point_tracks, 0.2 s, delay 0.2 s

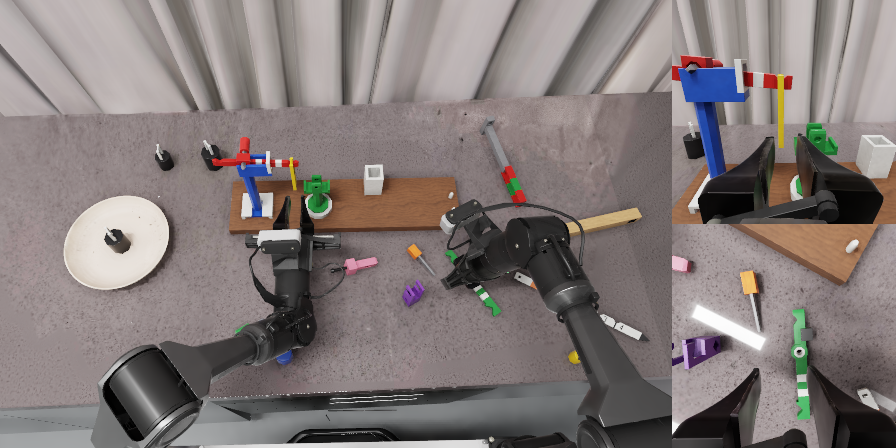R 231 76 828, -13 26 96, 87 -44 24, 38. L -71 -33 838, -1 -89 46, 100 -1 1, 18. Camera 852, 0 -45 -89
0: (500.7, 253.7, 0.713)
1: (455.3, 275.3, 0.821)
2: (482.2, 259.8, 0.835)
10: (293.6, 268.6, 0.783)
11: (306.6, 205.2, 0.838)
12: (284.9, 205.3, 0.838)

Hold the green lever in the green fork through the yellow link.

0: (506.9, 259.1, 0.727)
1: (469.2, 283.3, 0.836)
2: (494.9, 266.1, 0.846)
10: (292.7, 268.3, 0.781)
11: (305.1, 204.1, 0.835)
12: (283.0, 204.5, 0.834)
